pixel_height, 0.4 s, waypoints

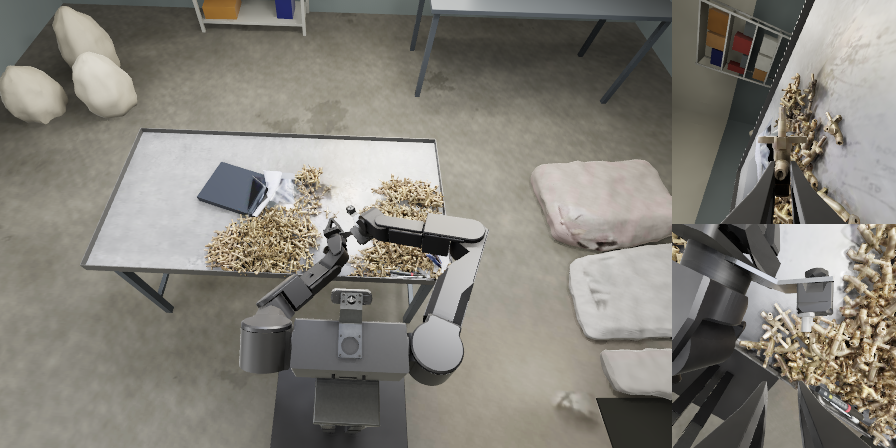R 109 1179 643, -8 99 9, 81 1 59, 21. L -3 1265 774, -17 16 97, 38 92 -8, 11. Camera 1373, 1 86 52, 100 -1 0

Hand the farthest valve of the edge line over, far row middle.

R370246167508480497501 L332214083473482457489
